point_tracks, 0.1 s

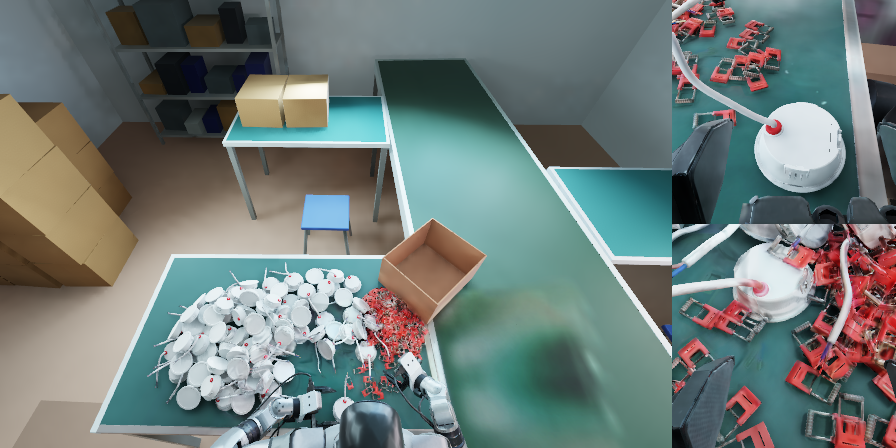R 188 457 956, -53 -7 85, 77 -47 44, 76. L -6 542 871, 92 19 34, 10 74 -67, 75. Camera 1085, -1 -65 -76
0: (422.3, 383.8, 0.854)
1: (383.5, 374.5, 0.935)
2: (403.4, 354.6, 0.977)
10: (294.7, 407.5, 0.831)
11: (335.4, 425.5, 0.840)
12: (332.5, 388.8, 0.903)

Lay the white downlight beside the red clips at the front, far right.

0: (420.1, 383.1, 0.855)
1: (381.4, 373.6, 0.935)
2: (401.2, 353.5, 0.977)
10: (293.4, 403.5, 0.834)
11: (333.2, 423.4, 0.841)
12: (331.4, 386.7, 0.905)
